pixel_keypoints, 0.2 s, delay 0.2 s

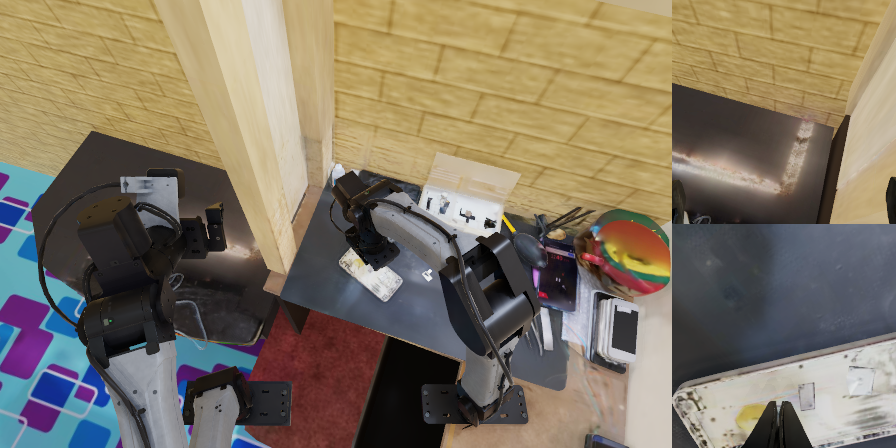R 75 74 884, 4 44 90, 59 72 -38, 3. L -234 -23 637, 1 -53 85, 100 0 -2, 98. Camera 868, -1 -42 -91

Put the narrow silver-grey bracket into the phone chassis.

R531518509525546507530554510 L323545500389478500315478500
